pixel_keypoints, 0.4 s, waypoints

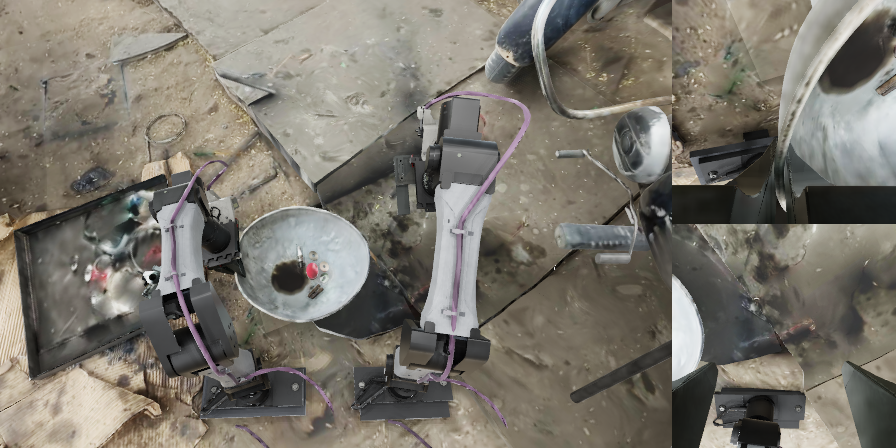R 172 -31 760, 0 5 100, 100 -6 0, 87. L -207 101 883, 30 41 86, 94 -26 -20, 3. Camera 954, -2 -48 -88

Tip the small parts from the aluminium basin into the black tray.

R608465500 L375540496410565497403568496
